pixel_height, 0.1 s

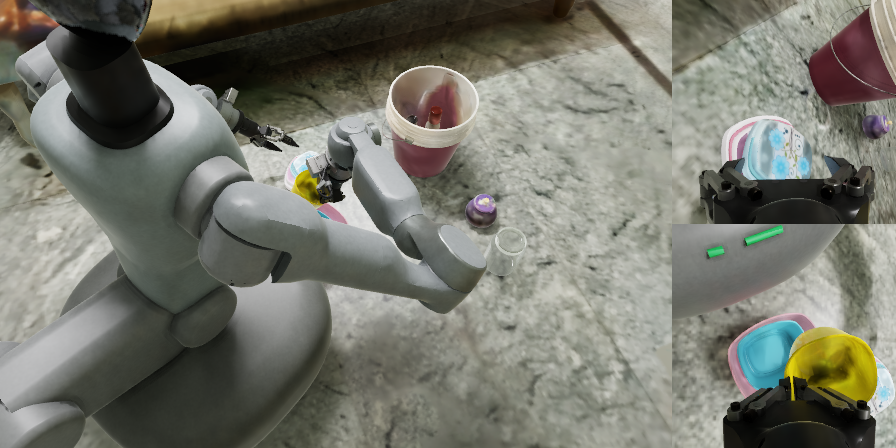R -36 1115 736, -23 96 14, -40 -22 89, 3. L -140 1215 994, 76 66 2, 61 -69 -39, 92. Camera 1332, 0 86 52, 100 0 0

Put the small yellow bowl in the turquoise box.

R322209206503490484497 L291153087509502514499
